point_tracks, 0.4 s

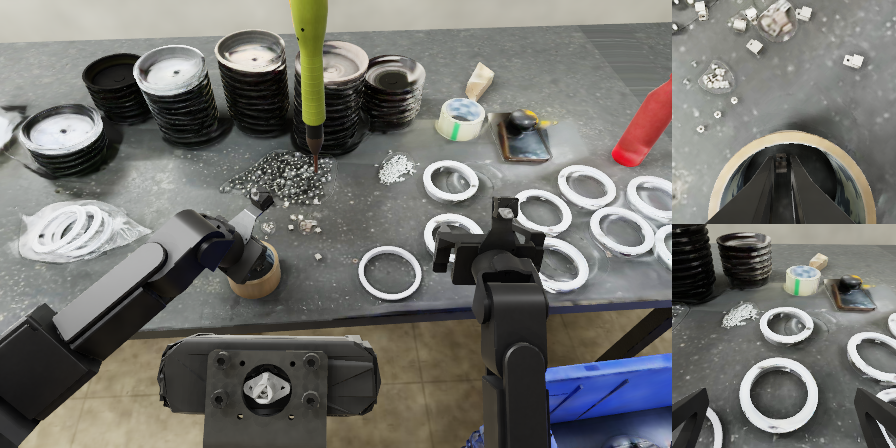R 212 9 680, 3 -53 85, 100 0 -4, 99. L -132 57 765, 34 22 91, 76 51 -40, 11. Camera 665, 0 -63 -78
0: (499.4, 280.7, 0.579)
1: (437.5, 230.0, 0.683)
2: (517.7, 230.2, 0.678)
10: (216.3, 244.9, 0.656)
11: (264.0, 262.6, 0.759)
12: (251.3, 252.5, 0.772)

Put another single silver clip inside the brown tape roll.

10: (208.4, 226.4, 0.631)
11: (259.5, 250.5, 0.732)
12: (247.2, 239.3, 0.746)
